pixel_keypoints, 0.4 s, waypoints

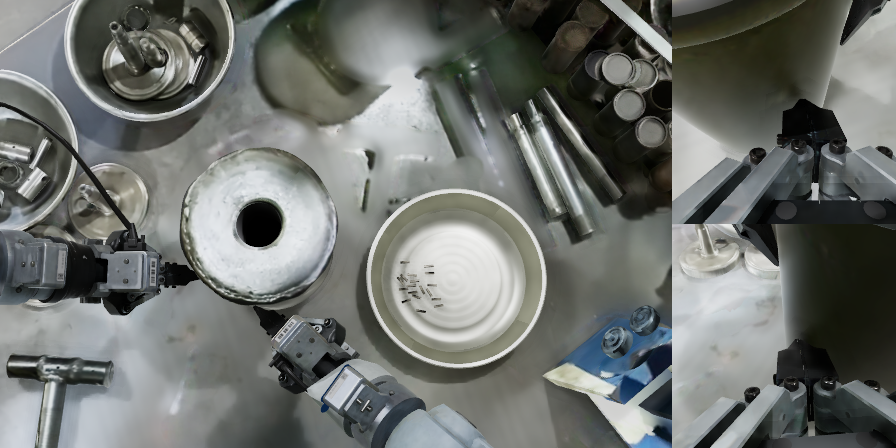R -90 102 1045, -62 -42 66, 63 -77 10, 0. L -159 61 1036, 73 8 68, -1 99 -10, 0. Camera 1160, 0 -15 -99

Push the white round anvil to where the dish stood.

R487707500419638500430618500 L273571497366593497367561497
